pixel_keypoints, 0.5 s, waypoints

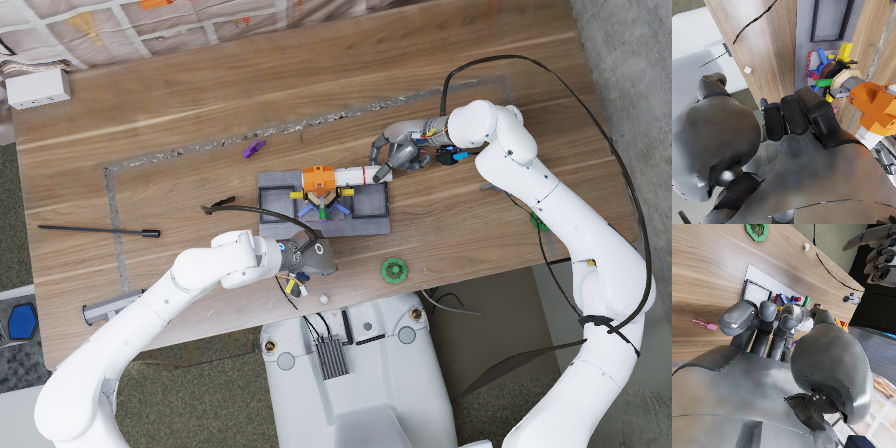R 84 -103 1168, -44 75 49, 3 56 -83, 32, tips -50 -138 239, -48 -182 239, -11 -127 172, 11 -127 167, 23 -134 139. L -59 116 1184, -32 28 91, 73 -53 42, 61, tips -80 130 220, -80 205 221, -32 148 127, -13 151 125, 2 166 111. Camera 1384, 0 -16 -99

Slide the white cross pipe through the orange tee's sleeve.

R563353500534422489534429512t500500500 L489566500487566501456601499t500501500i500500500r500500500
